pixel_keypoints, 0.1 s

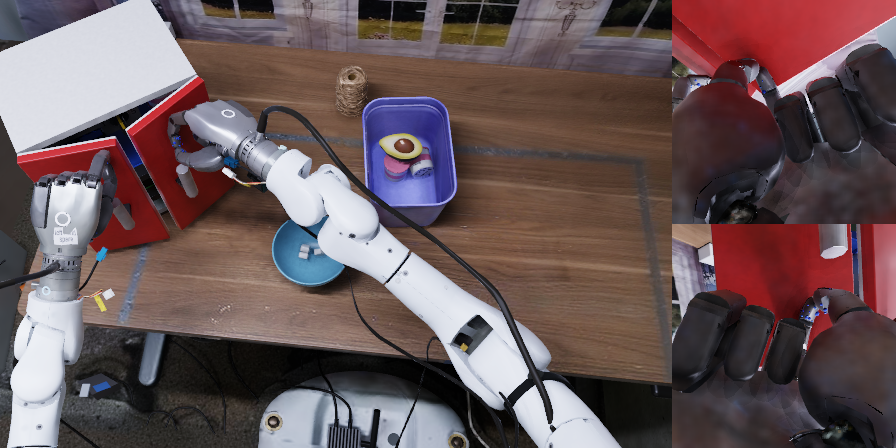R -267 -125 991, -68 25 69, 17 97 -18, 0, tips -45 -158 227, -45 -162 227, -22 -139 132, -6 -145 127, 10 -152 120. L -354 -97 940, 2 -65 76, -13 -75 -65, 0, tips -44 165 216, -46 170 217, -24 151 121, -4 154 117, 18 153 117. Camera 1118, 0 -45 -90

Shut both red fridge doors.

R373347499335378500336395500t500501500i500500500r500500500 L250472504276393504279408504t500500500i500500500m500500500r500500500
